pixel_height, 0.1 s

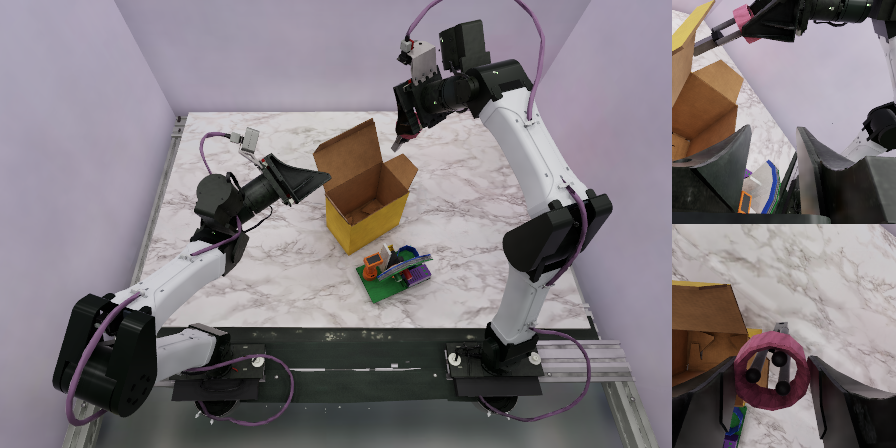R 162 560 564, -44 71 55, 79 1 62, 57. L -29 547 409, 80 -17 58, 26 -77 -58, 38. Camera 848, 0 88 48, 100 0 0

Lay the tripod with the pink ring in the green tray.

R415096357514508526459 L331165340492515470499
